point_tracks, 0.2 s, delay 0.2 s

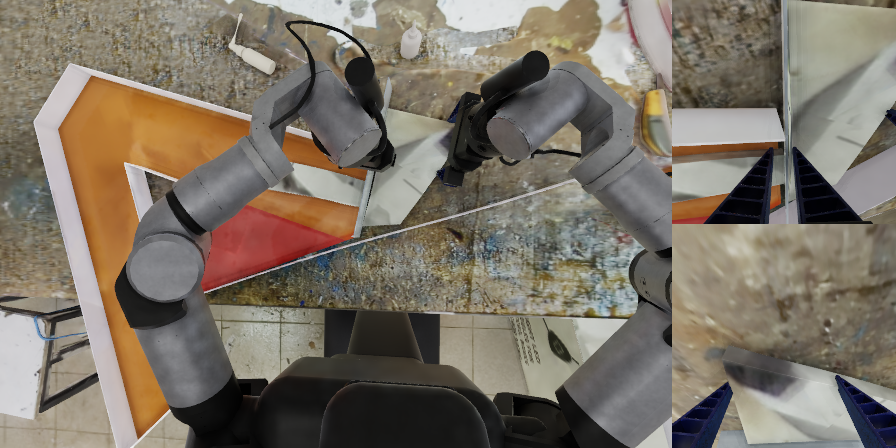R 219 -154 746, -7 -3 100, -21 98 2, 101. L 64 -116 729, 27 3 96, 94 21 -27, 21. Camera 782, -11 0 -99
0: (471.3, 135.1, 0.626)
1: (451.8, 117.6, 0.744)
2: (438.8, 176.9, 0.747)
10: (355.5, 151.1, 0.613)
11: (379.0, 166.6, 0.723)
12: (358.6, 163.1, 0.734)

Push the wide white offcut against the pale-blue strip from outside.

0: (465.3, 135.8, 0.626)
1: (446.6, 118.2, 0.744)
2: (433.8, 177.4, 0.747)
10: (354.8, 151.1, 0.613)
11: (378.9, 166.5, 0.723)
12: (357.8, 162.9, 0.735)
